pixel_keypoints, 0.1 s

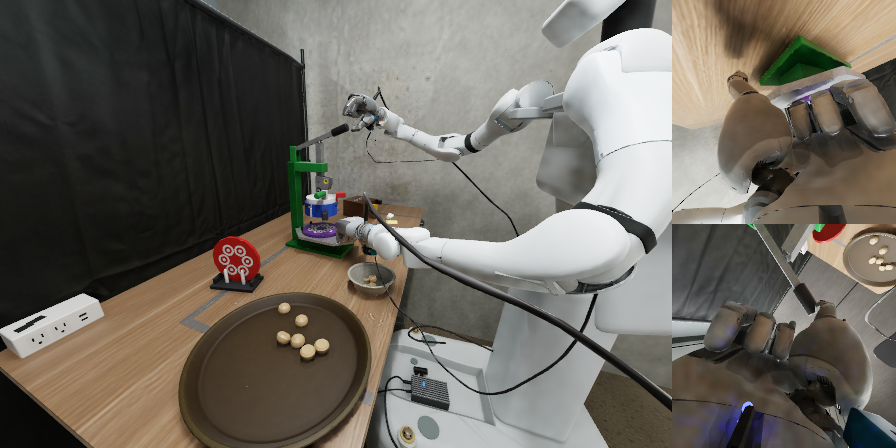R 42 -339 783, -56 74 -38, 50 66 55, 44, tips -24 -129 246, -20 -184 246, -3 -140 142, 17 -141 135, 35 -148 125. L 52 66 866, -18 66 73, -75 -57 33, 93, tips -73 113 223, -75 225 223, -30 149 127, -9 151 124, 10 157 116. Camera 407, -1 -94 -34

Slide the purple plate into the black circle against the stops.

R531318500507332496518362503t500500500i500500500 L522494497501512499527543495t500500500i500500500r500500500
